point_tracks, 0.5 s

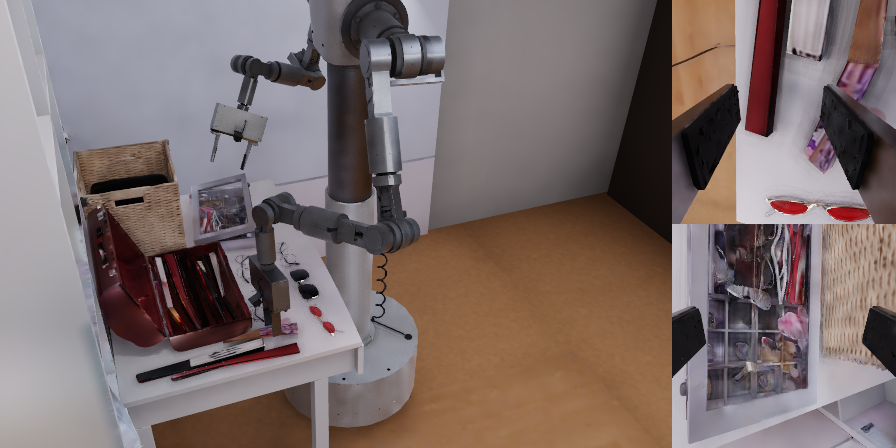R -349 -200 2237, -28 95 11, -89 -22 -40, 94. L -163 264 1788, 4 90 43, -44 -37 82, 47. Base. Camera 1303, 0 -83 -56
0: (237.9, 126.1, 2.224)
1: (244.6, 166.5, 2.259)
2: (210.9, 157.5, 2.214)
10: (269.3, 285.7, 1.737)
11: (268.2, 319.7, 1.816)
12: (277.7, 332.4, 1.761)
base: (0.000, 0.000, 0.000)

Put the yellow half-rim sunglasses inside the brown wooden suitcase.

0: (237.9, 126.1, 2.224)
1: (244.5, 166.5, 2.259)
2: (210.9, 157.5, 2.214)
10: (269.5, 278.5, 1.776)
11: (265.4, 312.1, 1.852)
12: (280.3, 322.6, 1.807)
